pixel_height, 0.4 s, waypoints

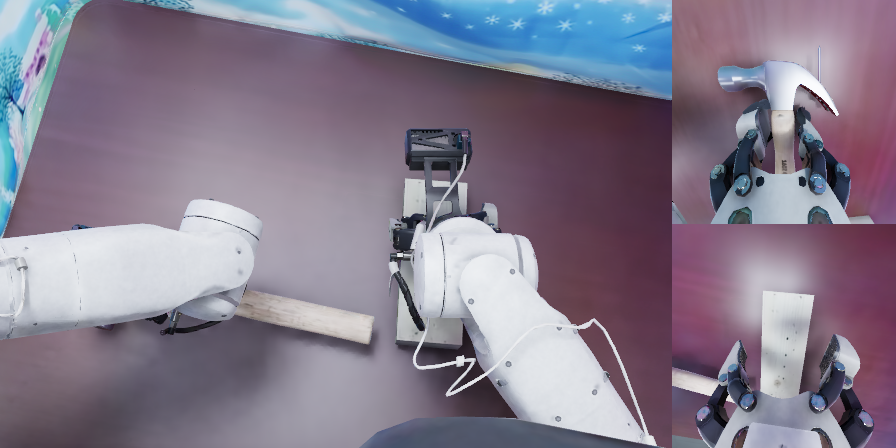R 122 951 278, -1 88 47, 100 0 2, 107. L -220 996 217, -42 90 11, 25 0 97, 32. Camera 1025, 0 96 28, 100 0 0

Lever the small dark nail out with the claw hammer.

R439226074499503500501 L147278029501500505468
